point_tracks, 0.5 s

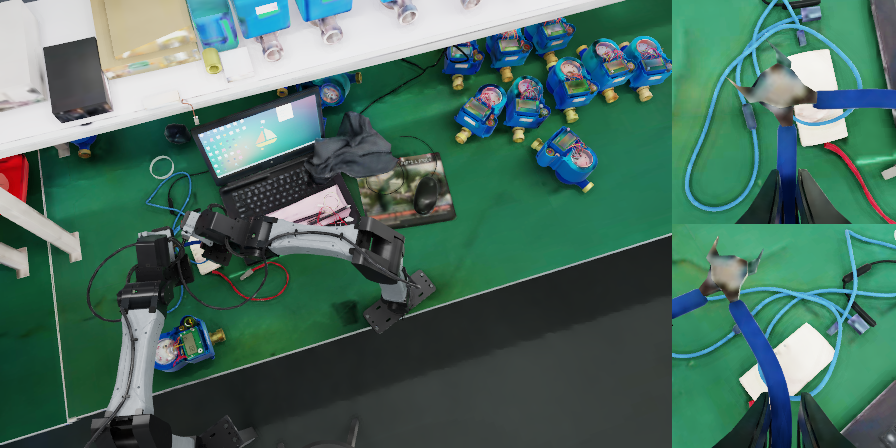R -312 43 1158, -66 6 75, 27 -91 32, 16. L -378 94 1135, -13 -17 98, 96 -25 9, 10. Camera 1274, 0 -34 -94
0: (230.9, 240.2, 1.069)
1: (203.1, 249.0, 1.152)
2: (208.5, 235.2, 1.164)
10: (164.0, 278.3, 1.018)
11: (181.2, 262.4, 1.137)
12: (168.7, 265.6, 1.134)

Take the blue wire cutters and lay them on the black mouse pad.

0: (231.7, 241.0, 1.070)
1: (204.9, 247.2, 1.156)
2: (207.9, 239.5, 1.162)
10: (164.0, 278.2, 1.018)
11: (186.5, 260.8, 1.138)
12: (163.3, 266.8, 1.133)
